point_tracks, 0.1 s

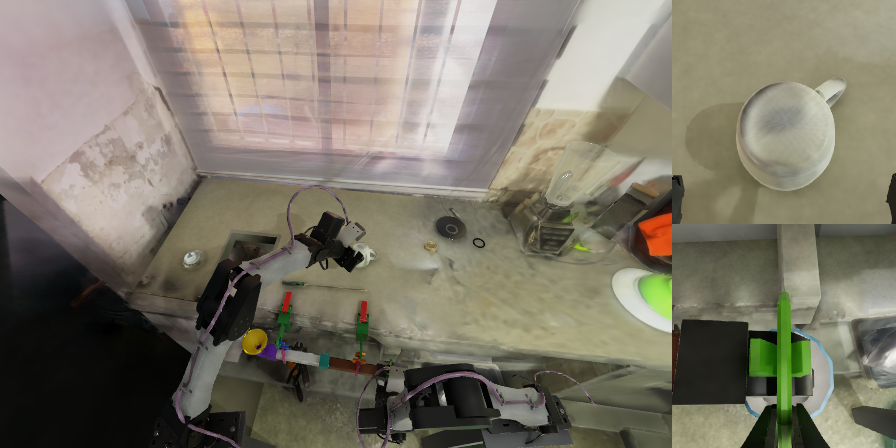R 174 498 910, 12 -1 99, 99 13 -11, 5. L 50 84 947, 55 12 83, 63 60 -50, 89. Camera 875, 0 -64 -77
0: (394.8, 407.7, 0.791)
1: (387.5, 382.4, 0.911)
2: (395.7, 383.9, 0.908)
10: (330.7, 248.1, 0.848)
11: (362.7, 261.0, 0.920)
12: (340.7, 239.5, 0.975)

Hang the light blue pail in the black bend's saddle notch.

0: (394.1, 407.8, 0.790)
1: (387.4, 382.8, 0.910)
2: (393.8, 384.0, 0.908)
10: (330.7, 248.1, 0.848)
11: (362.8, 260.9, 0.920)
12: (340.7, 239.3, 0.975)
